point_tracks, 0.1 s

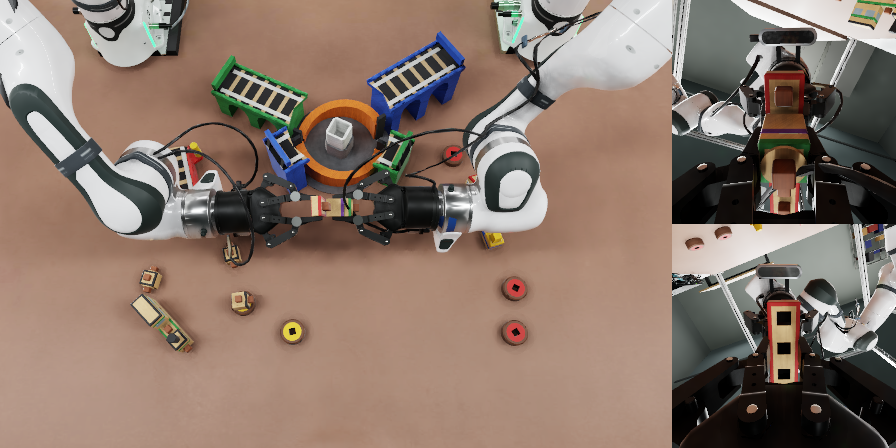R -37 -28 871, 100 -5 -2, -5 -100 -1, 31. L 6 -29 870, -100 0 0, 0 100 0, 32. Camera 1059, -1 -33 -94
0: (247.6, 211.5, 0.874)
1: (315.6, 222.8, 0.871)
2: (314.2, 193.9, 0.871)
10: (407.0, 207.6, 0.870)
11: (339.4, 222.4, 0.870)
12: (339.3, 193.1, 0.870)

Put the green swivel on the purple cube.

0: (235.9, 213.6, 0.880)
1: (302.8, 217.8, 0.876)
2: (302.6, 206.6, 0.876)
10: (418.3, 209.3, 0.876)
11: (351.2, 216.3, 0.875)
12: (351.0, 205.0, 0.875)
